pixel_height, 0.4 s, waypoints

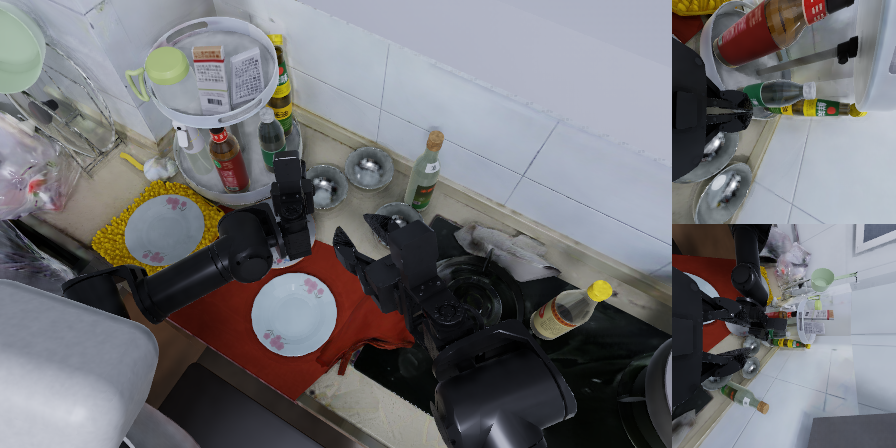R 29 681 324, -41 45 80, 89 0 46, 41. L -96 889 581, -9 42 90, 99 -1 10, 0. Camera 974, 0 90 43, 100 0 0

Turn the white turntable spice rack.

R360226295500501500498 L294161067500499501500
